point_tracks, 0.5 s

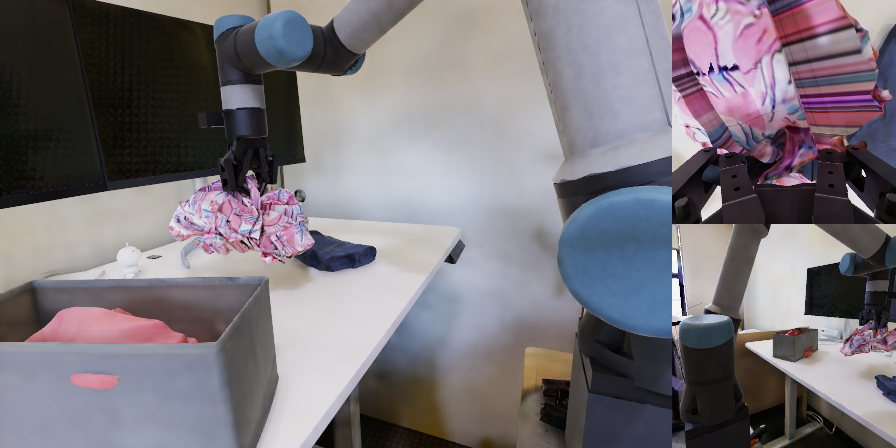R -154 -52 734, 6 97 22, 61 -21 76, 0. Camera 284, -5 -97 -23
0: (246.7, 130.3, 0.708)
1: (249.4, 196.9, 0.727)
2: (257.8, 195.2, 0.742)

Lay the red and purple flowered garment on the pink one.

0: (238.7, 119.4, 0.680)
1: (242.4, 189.0, 0.698)
2: (251.0, 187.4, 0.713)
